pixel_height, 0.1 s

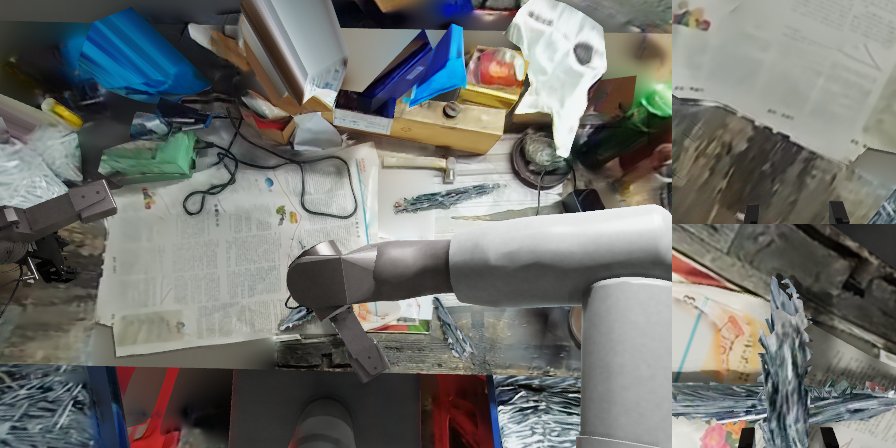R -13 865 58, 0 100 0, -88 0 -48, 41. L -424 770 113, 0 100 0, 47 0 -88, 44. Camera 932, 0 98 21, 100 0 0

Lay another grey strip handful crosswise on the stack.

R329295067500504501501 L067258162500500500501
